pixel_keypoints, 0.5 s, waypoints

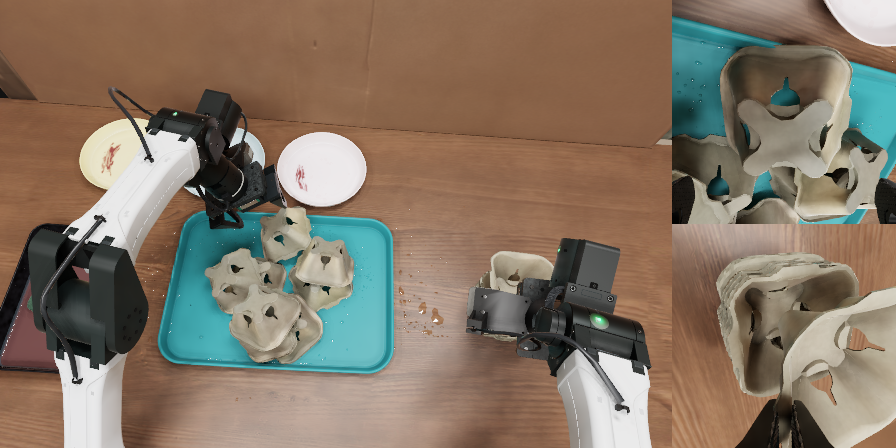R 284 131 710, 15 8 98, 12 -99 6, 8. L -130 -20 840, 38 43 82, 90 -38 -22, 85. Camera 847, 2 -47 -88

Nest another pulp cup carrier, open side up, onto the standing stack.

R715649506692645505693625505 L386431500453465499399501501
